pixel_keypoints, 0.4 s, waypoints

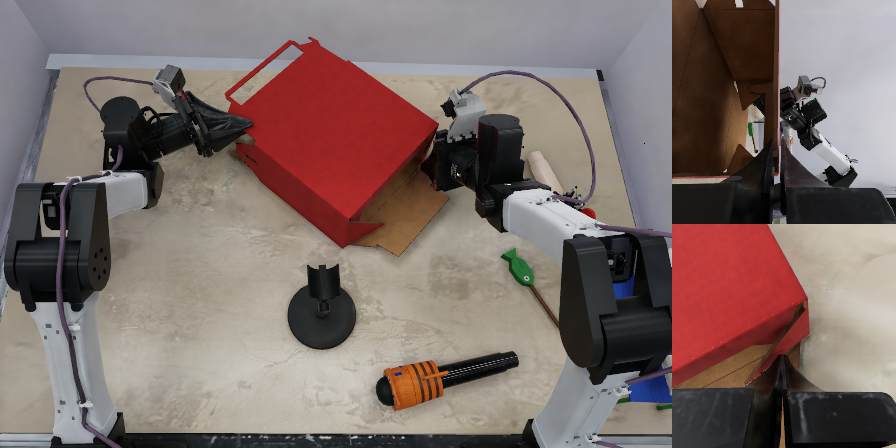R 166 -109 942, -44 -43 79, 89 -27 36, 0. L -157 -172 878, 87 -43 23, 3 -42 -91, 2. Camera 862, 3 -41 -91

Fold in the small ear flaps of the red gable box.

R628452498580419496589415497 L342392500408345503409354497
